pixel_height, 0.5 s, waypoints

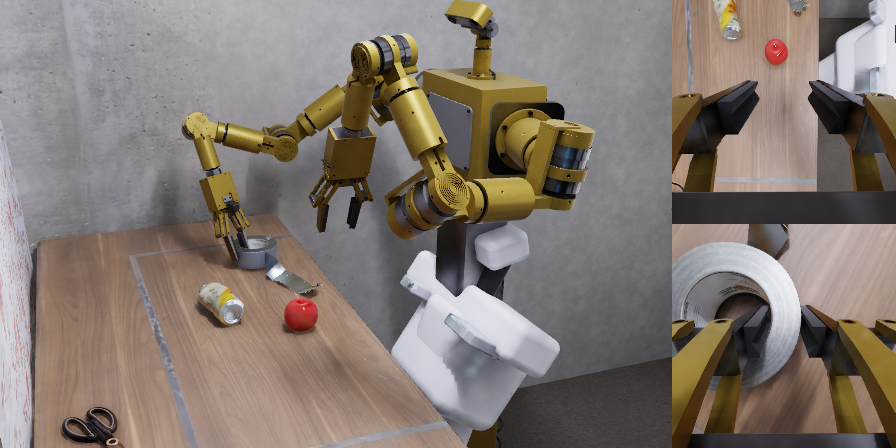R -264 813 1990, 31 91 -28, -66 0 -75, 30. L 1 541 1481, -13 93 35, 94 1 34, 53. Camera 856, 0 34 94, 100 0 0

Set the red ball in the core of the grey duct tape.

R240253043500500500523 L336224315500500500501
